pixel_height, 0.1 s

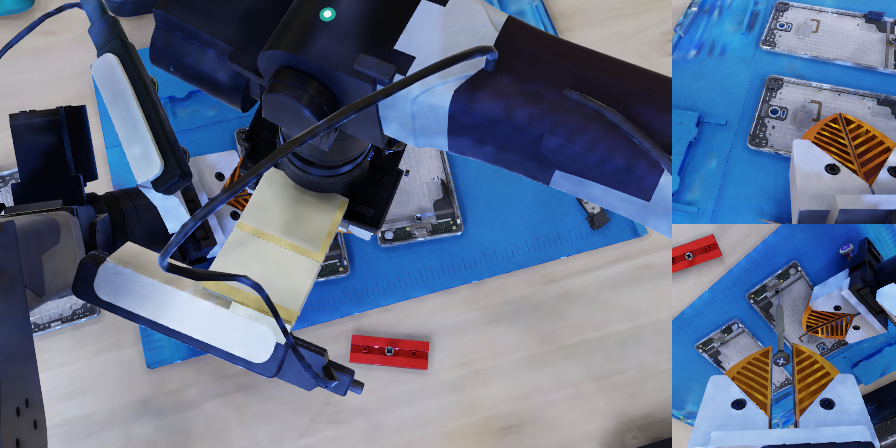R -15 633 242, -7 100 5, -93 -8 36, 15. L -58 754 295, 80 48 37, 41 3 -91, 0. Camera 771, 0 94 33, 100 0 0

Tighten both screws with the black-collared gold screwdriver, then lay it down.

R316203136499500499497 L270205008494498502500
